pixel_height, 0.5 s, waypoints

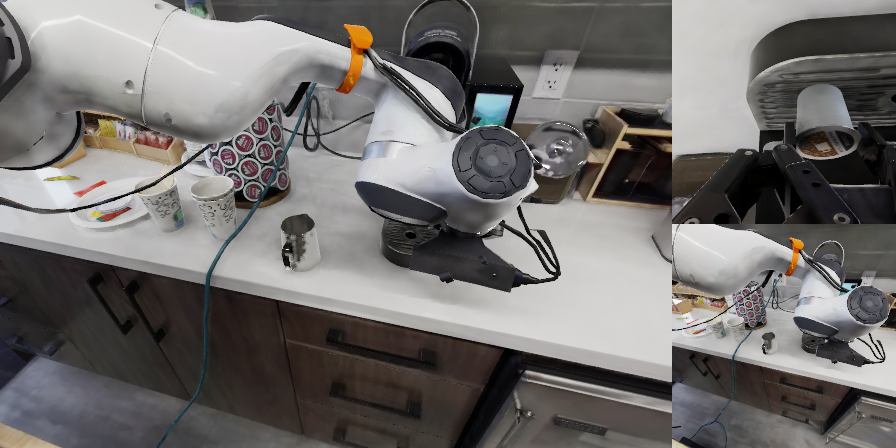R 213 390 486, 22 74 63, -94 -1 34, 50. Camera 476, -1 61 80, 100 2 0

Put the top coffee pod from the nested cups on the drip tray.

R454230086500500499538
